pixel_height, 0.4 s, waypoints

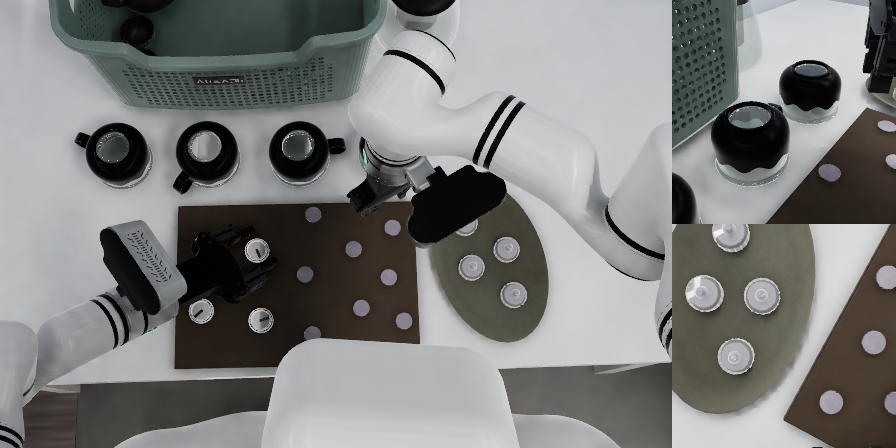R 57 932 265, 0 100 0, -85 0 -52, 30. L -99 984 213, 66 57 48, 59 0 -81, 36. Camera 1014, 0 97 24, 100 0 0

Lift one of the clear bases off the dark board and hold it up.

R385197083500500500499 L253250030500500500481
